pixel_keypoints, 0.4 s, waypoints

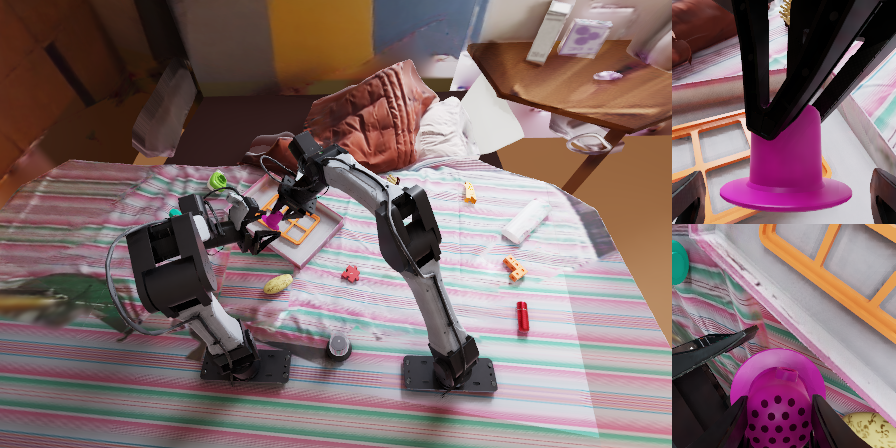R -146 -29 889, -66 49 56, 74 52 42, 30. L -177 0 895, 80 -20 57, 54 64 -54, 82. Camera 842, -2 -56 -83

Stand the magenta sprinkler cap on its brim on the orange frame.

R478437495444471500456482493 L379521478435527476417486484
